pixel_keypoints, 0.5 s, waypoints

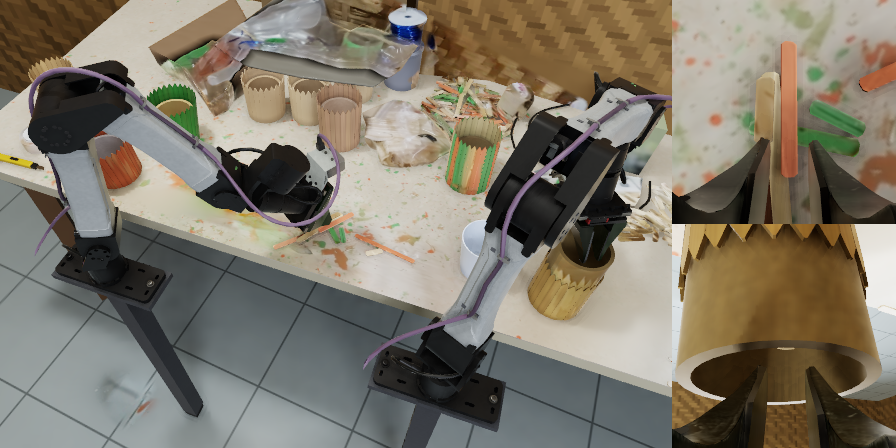R 410 44 858, 6 78 62, 100 -9 3, 20. L -23 -18 1036, 68 1 73, 56 64 -53, 20. Camera 852, 0 -62 -79

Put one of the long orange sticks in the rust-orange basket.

R772435447745526463768522459 L442483501493494502483478499
